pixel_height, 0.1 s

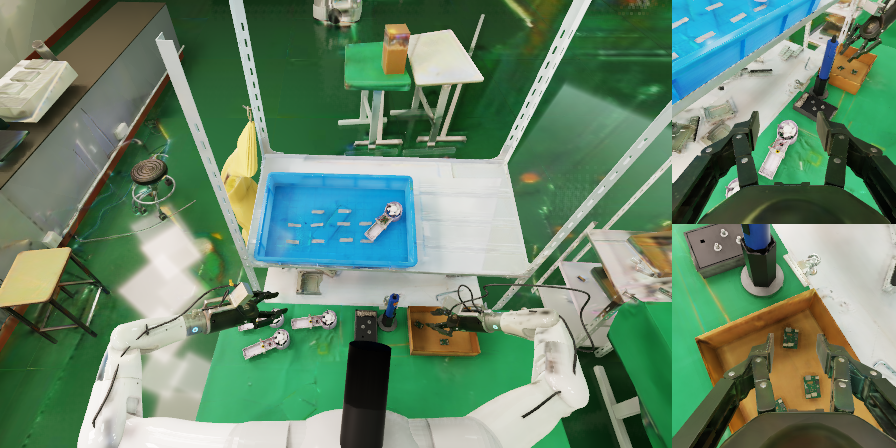R 357 1233 548, -55 75 37, 48 -8 87, 44. L -169 1019 506, 76 46 46, 53 -5 -84, 59. Camera 1335, 0 78 63, 100 -1 0

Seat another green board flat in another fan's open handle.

R434319101497499494501 L274309290497498504501
